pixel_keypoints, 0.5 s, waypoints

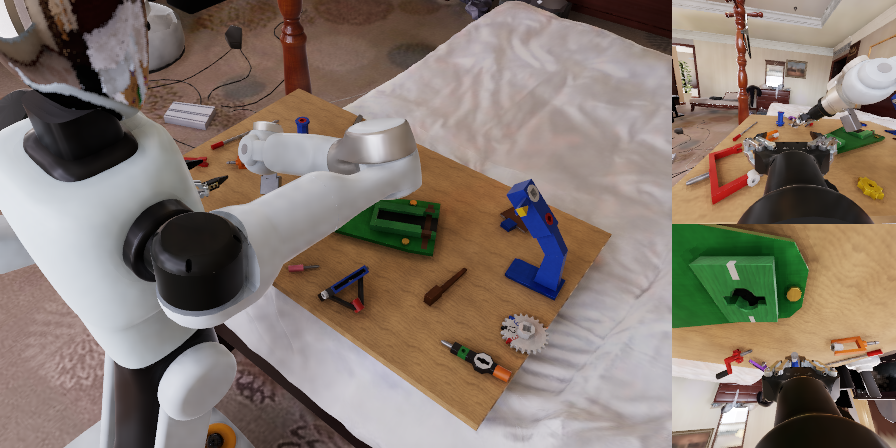R -103 -170 1413, 15 -8 99, -98 -13 14, 16. L -282 -130 1286, 71 -39 59, 70 42 -57, 101. Camera 1003, 0 -72 -70

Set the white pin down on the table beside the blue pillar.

R448405510463409510455407509
